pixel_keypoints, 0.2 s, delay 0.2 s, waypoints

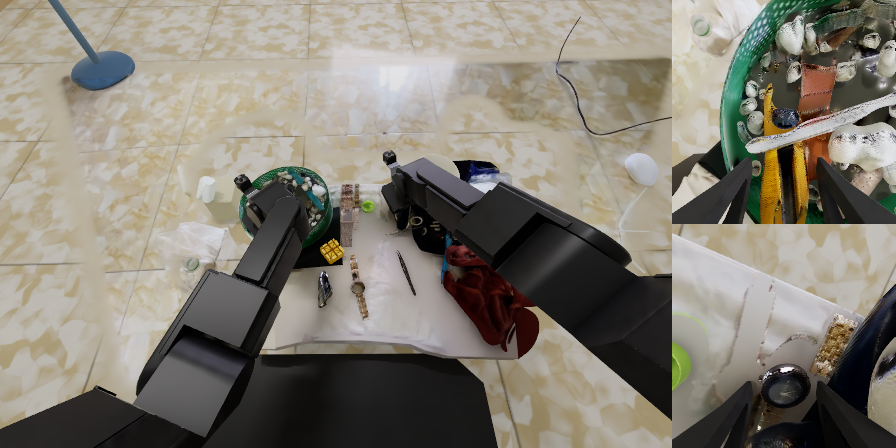R 168 -57 782, 3 25 97, 91 -40 8, 49. L -150 9 689, -21 27 94, 73 -60 34, 49. Base. Camera 666, 0 -50 -87

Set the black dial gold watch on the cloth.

R572441500549476499575459500 L436481500448490502422520499
